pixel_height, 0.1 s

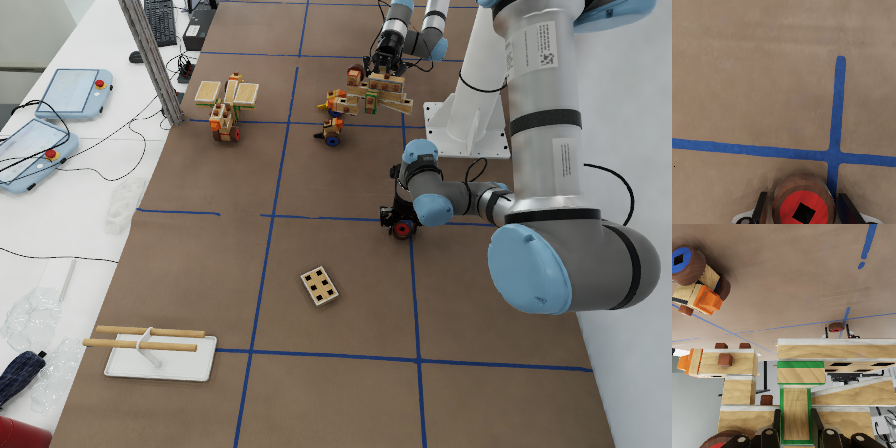R 122 791 1054, -28 28 -92, 95 -4 -31, 31. L 185 995 677, 0 100 0, 100 0 1, 65. Camera 1007, 0 82 58, 100 0 0

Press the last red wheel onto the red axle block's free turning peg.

R378086217500500500469 L402230013500501499459
